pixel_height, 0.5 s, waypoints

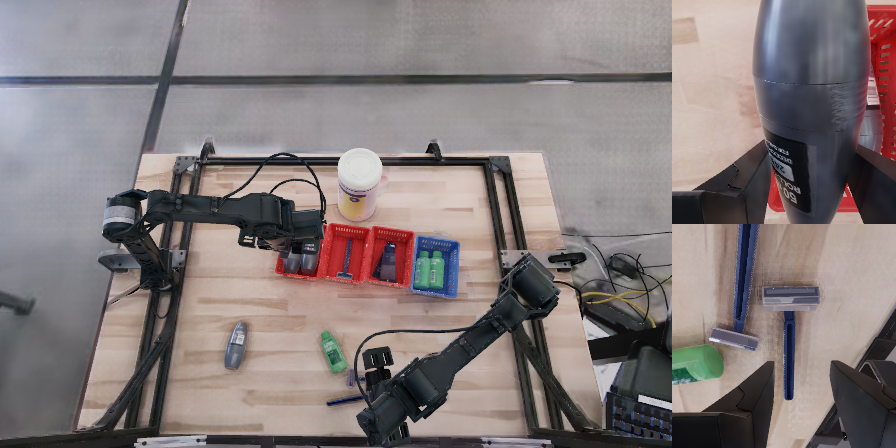R 65 971 19, -34 94 -5, 18 1 -98, 29. L -136 938 369, 3 98 19, 99 0 -14, 35. Camera 1050, -1 91 41, 100 1 0

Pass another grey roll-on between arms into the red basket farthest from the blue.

R365399051500500500499 L286245107500500500489
